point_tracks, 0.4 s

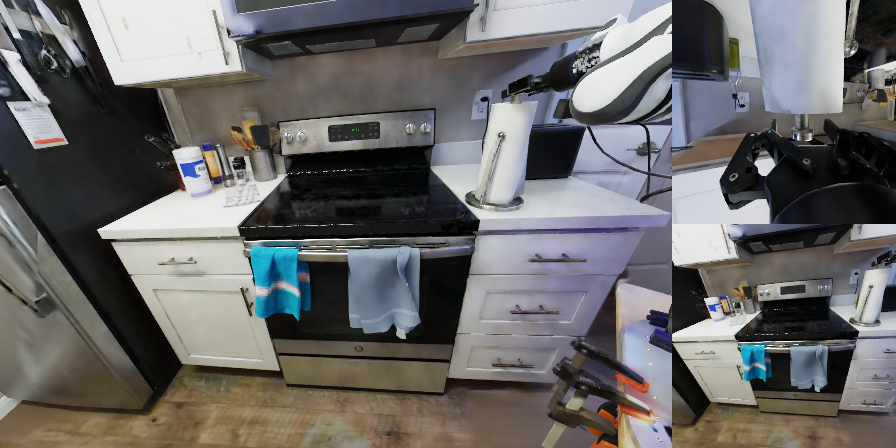R 501 -361 673, -17 -16 97, -98 16 -14, 79. Camera 343, -8 -89 -45
0: (563.5, 75.0, 0.556)
1: (532.1, 92.4, 0.680)
2: (501.0, 95.3, 0.666)

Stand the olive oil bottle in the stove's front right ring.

0: (569.5, 47.9, 0.543)
1: (537.1, 73.4, 0.668)
2: (505.3, 75.8, 0.655)
